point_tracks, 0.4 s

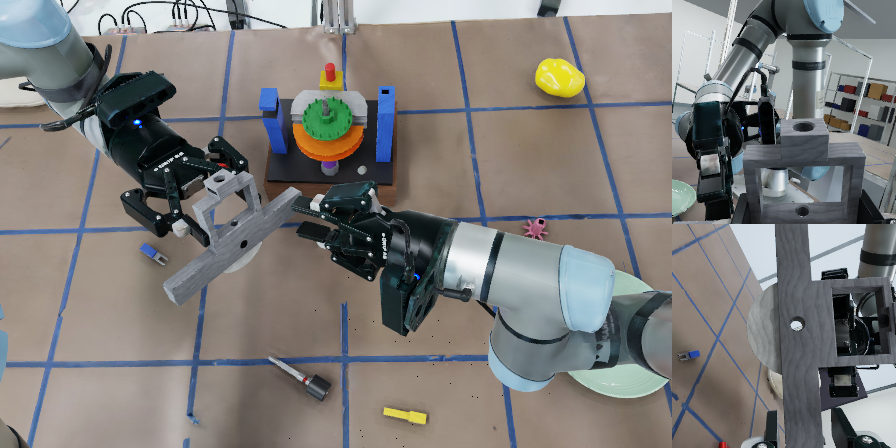R -36 -7 587, -90 -23 37, -10 -72 -69, 38. L -115 -6 546, 75 57 -33, -65 56 -51, 70. Camera 802, -5 -42 -91
0: (401.8, 243.0, 0.543)
1: (308.9, 235.0, 0.607)
2: (302.1, 199.4, 0.567)
10: (161.6, 161.0, 0.585)
11: (198.9, 242.7, 0.523)
12: (260.9, 196.9, 0.569)

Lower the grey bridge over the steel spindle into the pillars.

0: (433.7, 233.0, 0.521)
1: (336.9, 229.8, 0.591)
2: (328.9, 191.6, 0.553)
10: (161.7, 161.1, 0.586)
11: (203.5, 239.4, 0.526)
12: (257.1, 199.8, 0.566)
